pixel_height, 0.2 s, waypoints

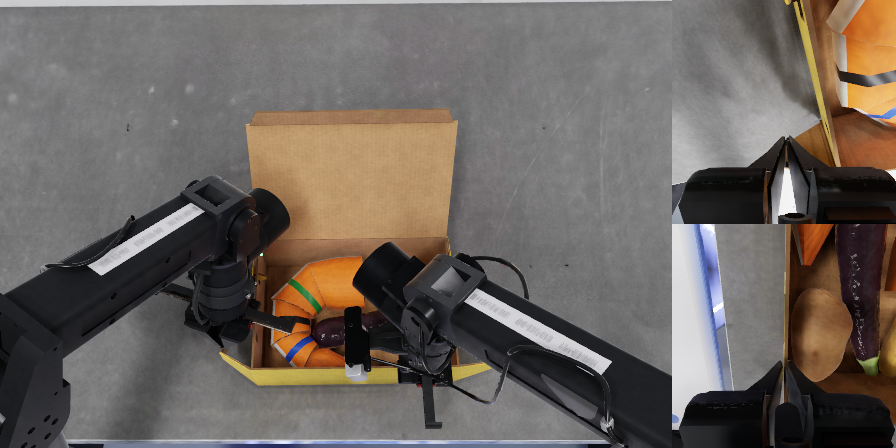R 94 778 200, 0 100 -3, -1 3 100, 2. L -148 786 233, -9 95 -29, 95 -1 -32, 2. Camera 848, -1 89 46, 100 1 0

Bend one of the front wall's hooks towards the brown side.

R418370069499500500498 L229341063501522500498
